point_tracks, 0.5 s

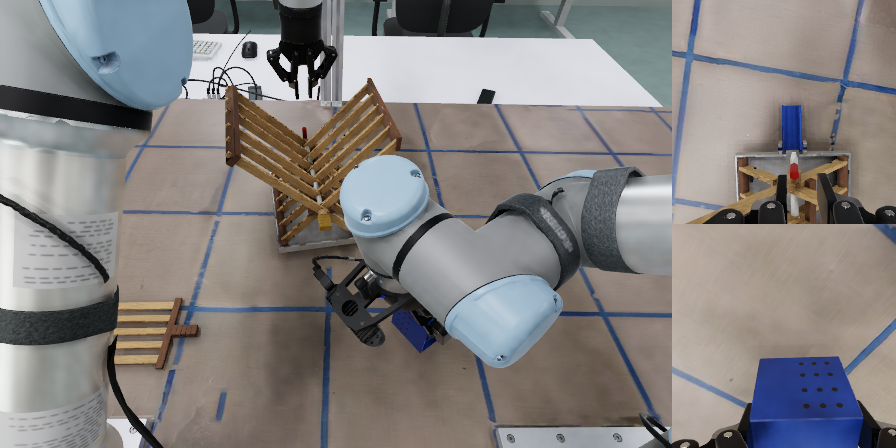R 120 133 611, 26 52 82, -58 -59 56, 67. L -67 -271 849, -3 65 76, 98 -12 14, 24. Camera 630, 1 -70 -72
0: (408.2, 281.6, 0.513)
1: (439.3, 336.6, 0.586)
2: (398.3, 294.4, 0.635)
10: (301.2, 32.5, 0.759)
11: (313.9, 90.6, 0.852)
12: (292.6, 92.2, 0.846)

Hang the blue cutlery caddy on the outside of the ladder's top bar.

0: (440.4, 169.2, 0.409)
1: (444.1, 237.7, 0.505)
2: (427.4, 207.0, 0.527)
10: (301.2, 32.4, 0.759)
11: (314.1, 90.5, 0.852)
12: (292.5, 92.1, 0.846)
